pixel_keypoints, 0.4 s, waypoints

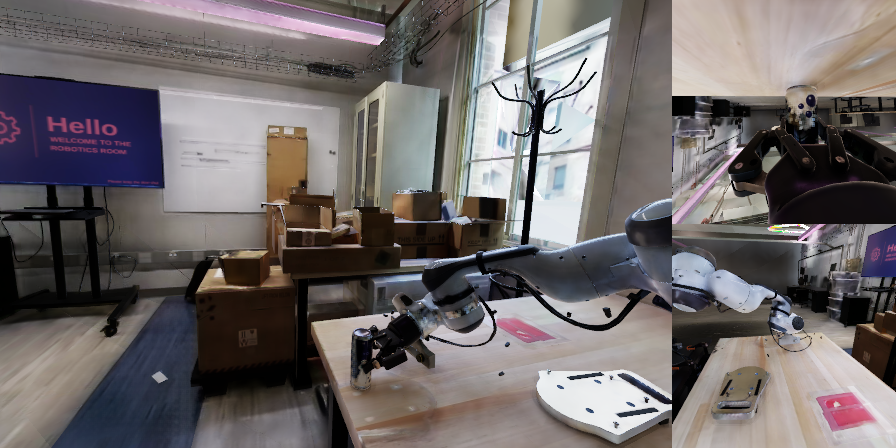R 62 341 694, -84 41 -34, 42 12 -90, 53. Camera 495, 3 -99 -14

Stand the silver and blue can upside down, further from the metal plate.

R561664494521700465528711516
